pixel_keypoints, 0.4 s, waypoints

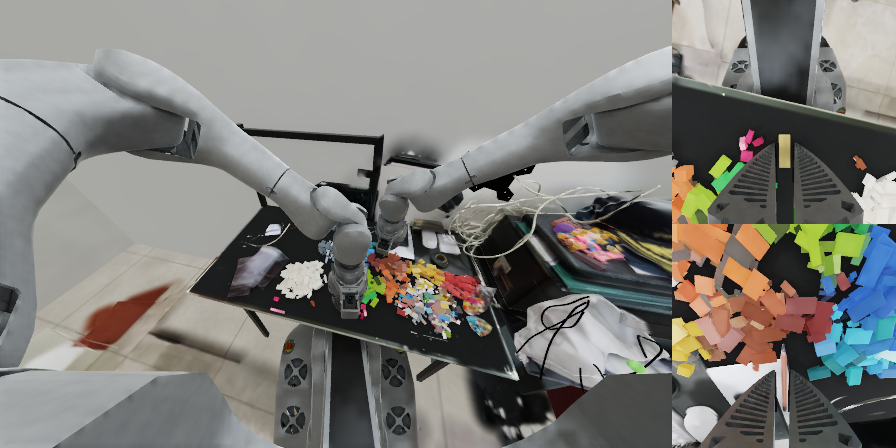R 208 89 756, 18 47 86, -90 -28 34, 17. L 32 260 583, 1 74 67, -100 0 1, 22. Base. Camera 597, -1 -75 -67

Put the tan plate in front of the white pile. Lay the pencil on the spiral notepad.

R553514503554534506548531500 L512595503505625503516625503
